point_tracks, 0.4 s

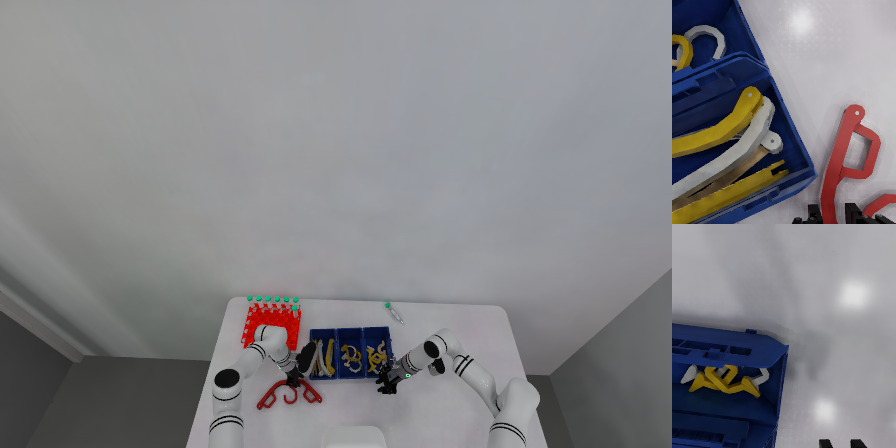R 145 529 1159, -41 65 64, 16 74 -65, 19. L -130 551 1252, 19 69 69, -34 71 -61, 25. Camera 1317, -2 -68 -73
0: (399.3, 371.6, 1.082)
1: (378.8, 379.5, 1.172)
2: (381.7, 391.9, 1.146)
10: (289.5, 365.7, 1.169)
11: (296.5, 386.0, 1.239)
12: (301.7, 373.6, 1.266)

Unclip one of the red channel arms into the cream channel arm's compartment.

10: (291.5, 367.8, 1.180)
11: (299.0, 386.7, 1.252)
12: (303.0, 376.7, 1.275)
